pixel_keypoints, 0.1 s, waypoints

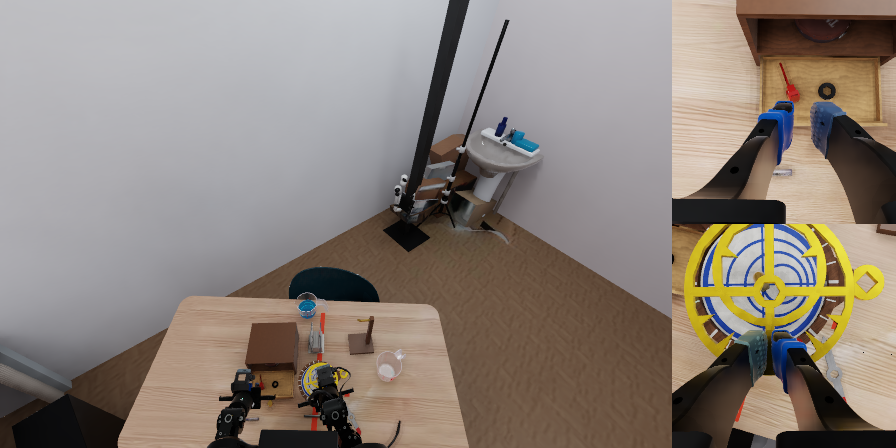R -39 530 934, -15 28 95, 97 -16 20, 6. L -269 530 960, -2 8 100, 100 -1 2, 13. Camera 1204, 1 -71 -71

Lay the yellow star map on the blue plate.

R488763509482746511487743508 L407772500421742500414743500
